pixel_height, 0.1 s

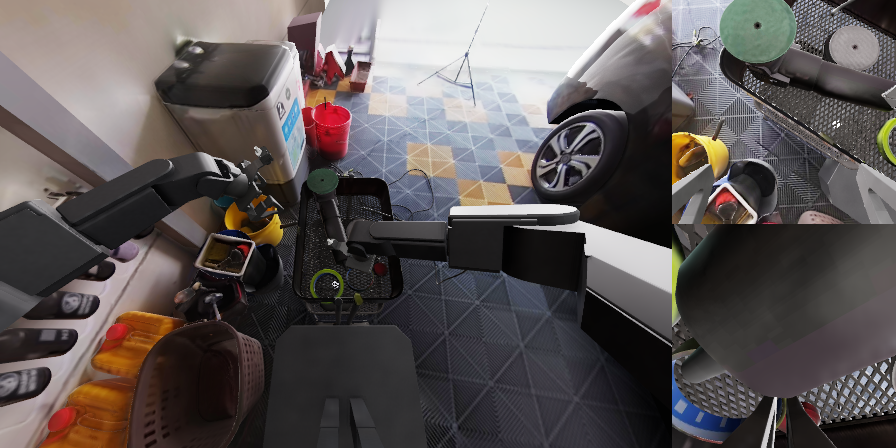R 79 630 217, 13 99 -7, 35 2 94, 6. L -174 442 338, 47 82 32, 54 1 -84, 99. Base. Camera 656, -1 87 50, 100 1 0

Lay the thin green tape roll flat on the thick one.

R366265033500502500494 L270196213500500500501 B500500501
